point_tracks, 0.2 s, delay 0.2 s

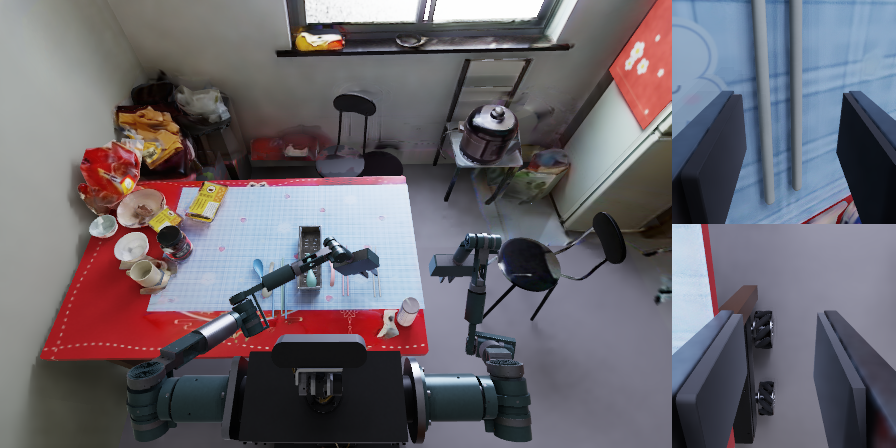R 401 200 1280, 1 53 85, 100 0 -1, 23. L 137 195 1377, 56 46 69, 83 -30 -47, 34. Camera 1320, -2 -54 -84
0: (454.8, 264.7, 1.178)
1: (439.7, 278.7, 1.280)
2: (451.6, 278.7, 1.279)
10: (355.0, 261.8, 1.294)
11: (376.8, 272.0, 1.365)
12: (364.9, 275.1, 1.390)

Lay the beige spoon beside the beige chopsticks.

0: (454.8, 264.6, 1.178)
1: (439.7, 278.7, 1.280)
2: (451.5, 278.7, 1.280)
10: (345.6, 254.9, 1.236)
11: (366.0, 267.5, 1.316)
12: (348.9, 270.0, 1.341)
